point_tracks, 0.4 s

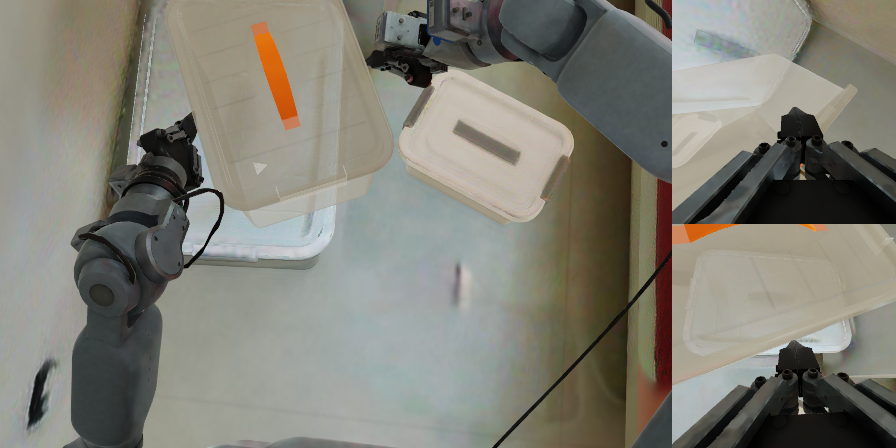R 41 -215 1037, -61 1 79, 6 -100 6, 0. L -192 -143 1021, 10 -65 76, -50 -69 -52, 0. Camera 1425, 0 -25 -97
0: (429.1, 47.4, 0.942)
1: (366.0, 71.7, 1.037)
2: (366.8, 57.1, 1.038)
10: (167.0, 169.7, 0.930)
11: (186.9, 110.2, 1.016)
12: (195.9, 121.8, 1.026)

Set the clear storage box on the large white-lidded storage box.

0: (388.4, 22.7, 0.954)
1: (327.0, 53.3, 1.045)
2: (326.6, 38.8, 1.046)
10: (153.9, 161.0, 0.941)
11: (170.4, 102.1, 1.025)
12: (180.2, 113.0, 1.036)
